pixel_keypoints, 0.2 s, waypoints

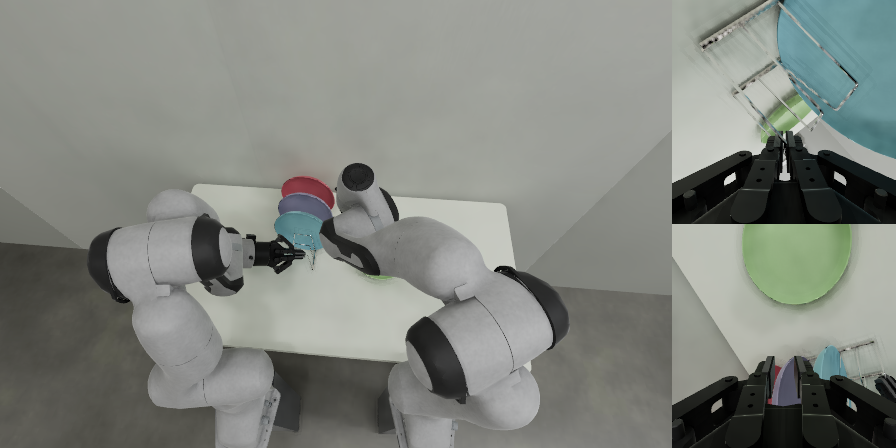R 42 -27 1113, -1 22 97, -51 83 -20, 19. L -119 97 1203, 88 5 47, 13 -98 -13, 3. Camera 1181, -2 -51 -86

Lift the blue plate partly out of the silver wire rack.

R490476508496475507491497511 L427544500464542500463548499
